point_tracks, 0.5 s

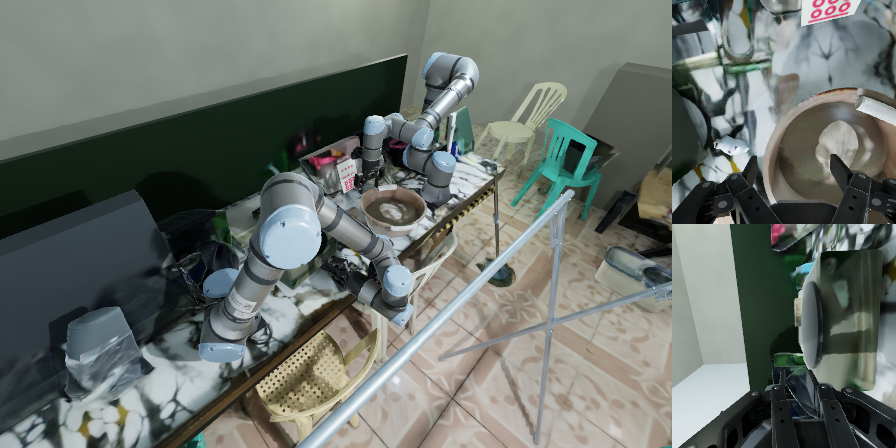R -35 134 1037, -76 -43 48, -1 75 66, 28. L 143 -149 1331, 0 74 67, 84 -36 41, 86. Camera 1720, 1 -75 -67
0: (353.2, 281.0, 0.979)
1: (325.8, 258.0, 1.021)
2: (326.0, 267.3, 1.053)
10: (370.4, 166.8, 1.251)
11: (377.7, 186.6, 1.352)
12: (358.7, 194.2, 1.309)

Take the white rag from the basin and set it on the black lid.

0: (353.3, 280.9, 0.979)
1: (325.8, 257.9, 1.021)
2: (326.0, 267.3, 1.054)
10: (398.7, 177.6, 1.300)
11: (403.2, 195.8, 1.403)
12: (386.2, 203.7, 1.357)
